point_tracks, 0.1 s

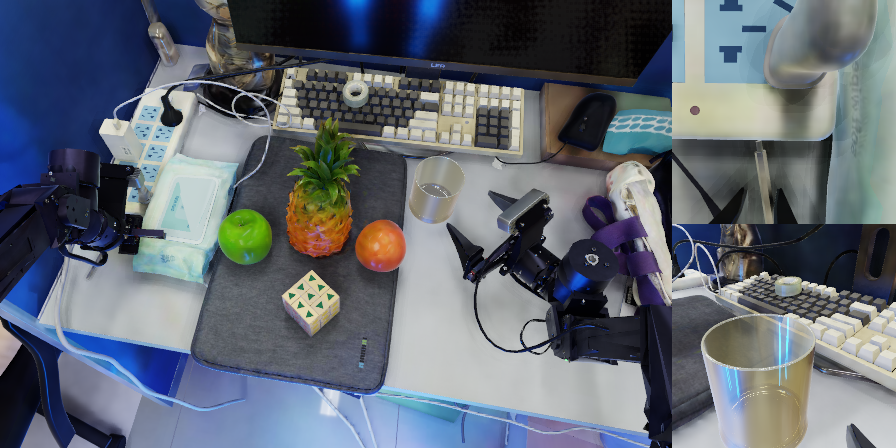R 211 -15 795, -62 -64 46, 78 -55 30, 87. L -335 22 841, 2 15 99, 100 9 -4, 14. Camera 764, 0 -47 -88
0: (536.6, 267.0, 0.740)
1: (448.8, 233.7, 0.779)
2: (498.1, 195.5, 0.811)
10: (92.7, 227.1, 0.723)
11: (139.3, 238.7, 0.841)
12: (118.4, 236.7, 0.842)

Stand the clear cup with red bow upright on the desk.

0: (518.5, 251.7, 0.756)
1: (433.0, 220.5, 0.795)
2: (481.7, 183.5, 0.828)
10: (92.9, 227.1, 0.723)
11: (139.4, 238.7, 0.841)
12: (118.4, 236.8, 0.842)
